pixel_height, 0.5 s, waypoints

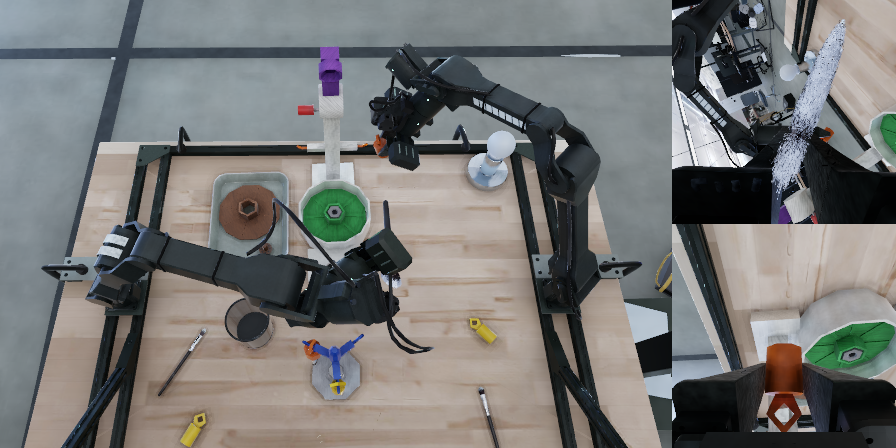R 95 870 584, -48 87 -6, 0 -7 -100, 28. L 78 723 301, 63 36 69, -50 87 0, 11. Camera 1020, -1 91 42, 100 1 0

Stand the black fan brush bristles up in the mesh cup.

R380147139507495498472 L387242297501499501489
